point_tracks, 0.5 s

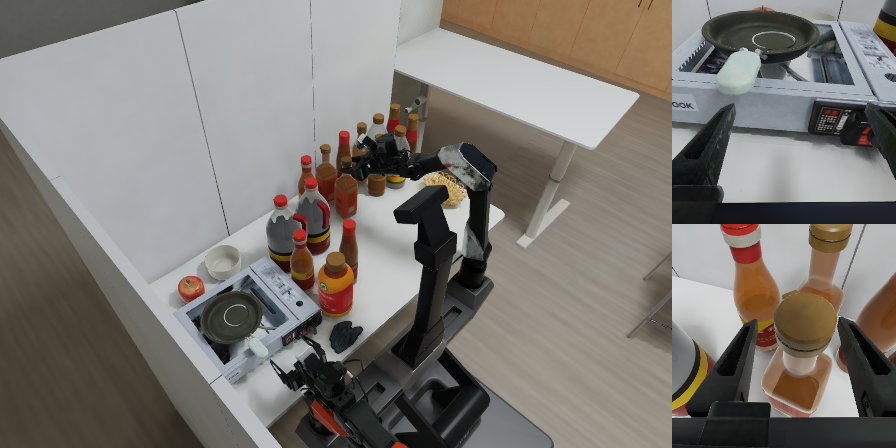R 34 -194 1497, -82 -9 56, 49 -62 61, 55. L -120 319 1151, -68 -43 59, 72 -54 43, 92. Camera 1154, 0 -70 -71
0: (378.4, 165.5, 1.430)
1: (340.9, 171.1, 1.474)
2: (351.8, 158.6, 1.520)
10: (319.7, 381.0, 1.080)
11: (305.1, 336.2, 1.175)
12: (271.0, 365.5, 1.127)

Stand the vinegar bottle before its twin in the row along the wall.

0: (398.8, 172.1, 1.371)
1: (358.7, 181.0, 1.405)
2: (366.9, 166.7, 1.454)
